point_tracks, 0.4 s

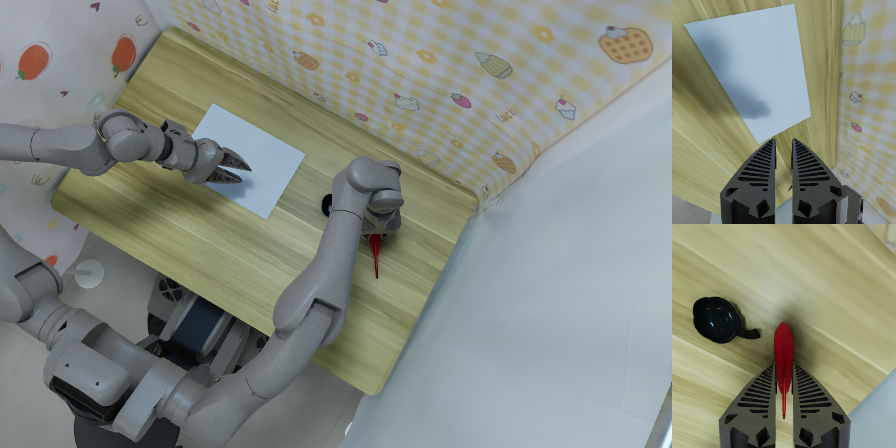R 100 29 1314, 2 32 95, 100 -4 0, 27. L -228 -124 1228, 50 13 86, 67 -69 -29, 29. Camera 1329, 0 -16 -99
0: (377.7, 219.9, 1.201)
1: (365.6, 235.5, 1.314)
2: (383.9, 234.7, 1.314)
10: (205.6, 161.2, 1.125)
11: (247.6, 165.5, 1.221)
12: (235.2, 179.9, 1.235)

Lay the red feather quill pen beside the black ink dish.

0: (378.0, 221.7, 1.209)
1: (361.3, 237.2, 1.322)
2: (388.3, 236.4, 1.322)
10: (205.6, 161.2, 1.125)
11: (247.6, 165.4, 1.221)
12: (235.2, 179.9, 1.235)
